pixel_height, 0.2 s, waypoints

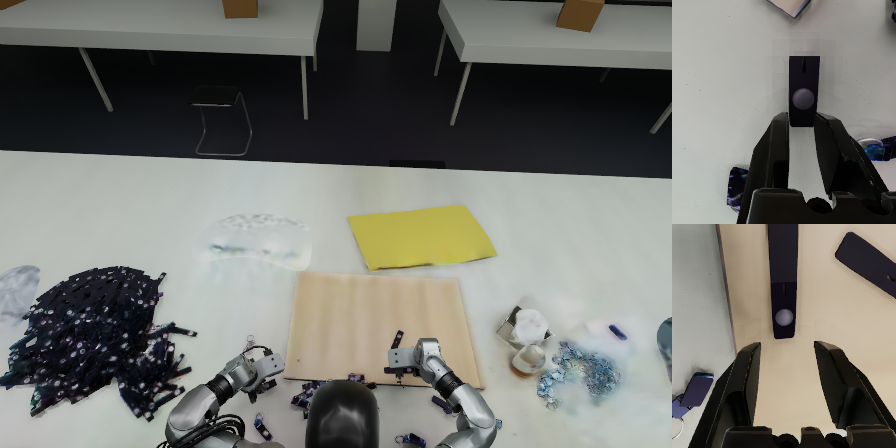R 251 1030 410, 1 99 15, 2 -15 99, 37. L -187 1039 352, 18 98 8, 47 -1 -88, 17. Camera 1073, 1 73 69, 100 -2 0

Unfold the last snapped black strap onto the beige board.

R416367043500500500501 L281377045512519482483
